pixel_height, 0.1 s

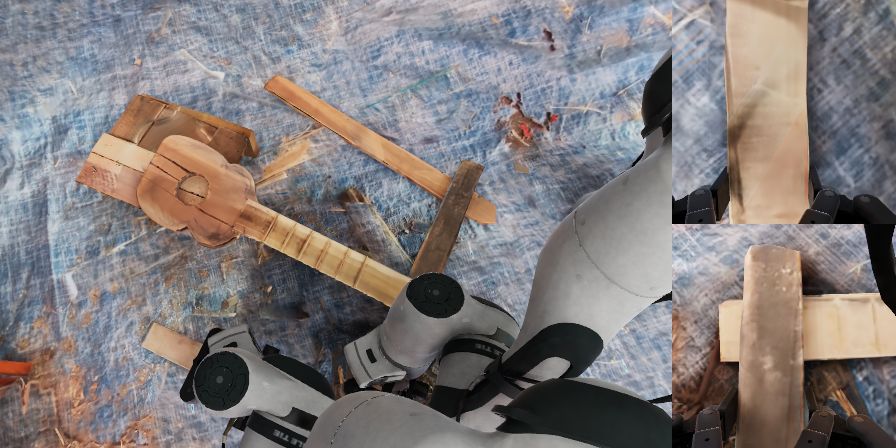R 72 958 7, -16 93 -34, -91 0 42, 55. L -134 985 18, 0 100 0, 39 0 92, 61. Camera 1000, 0 95 32, 100 0 0

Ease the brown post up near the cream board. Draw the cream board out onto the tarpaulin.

R376395041500500500460 L248381015500500500460
